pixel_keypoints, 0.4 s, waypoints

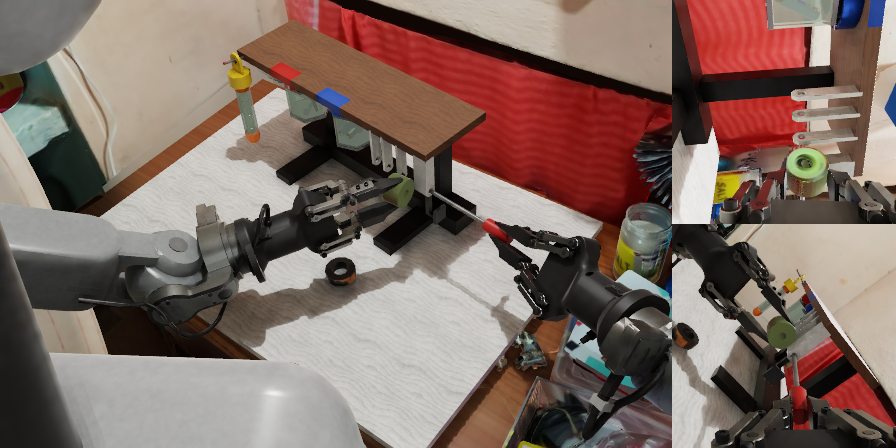R 177 9 786, -48 -45 76, 36 -88 -30, 15. L 70 -36 851, 94 -34 5, -19 -63 -76, 35. Camera 736, -12 -70 -70

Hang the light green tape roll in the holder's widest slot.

R742596500658524497665500503 L466501506559432506564472499
